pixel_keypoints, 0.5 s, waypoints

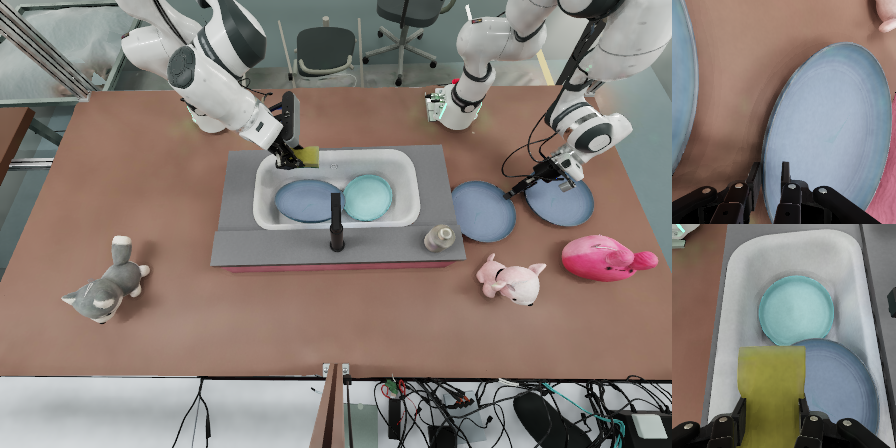R -100 -189 736, 46 21 86, 4 97 -26, 44. L 652 -107 987, -55 55 63, -69 13 -71, 21. Camera 937, -2 -34 -94

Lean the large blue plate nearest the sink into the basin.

R436368500465394493465407507 L702428505668459512671459503
